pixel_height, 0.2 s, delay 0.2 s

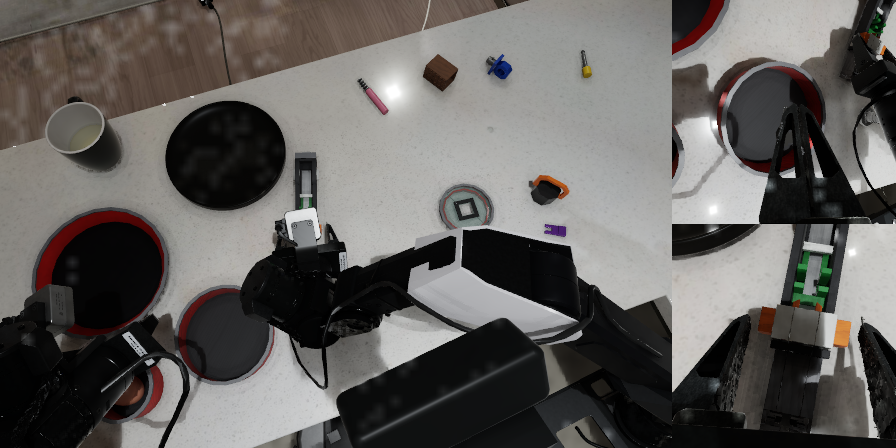R -45 682 211, -12 59 80, 99 2 14, 63. L -220 556 64, 16 75 64, 83 -46 33, 0. Camera 718, 0 95 32, 100 0 0

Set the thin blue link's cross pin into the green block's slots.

R306235039500500500500 L151323162500500500500
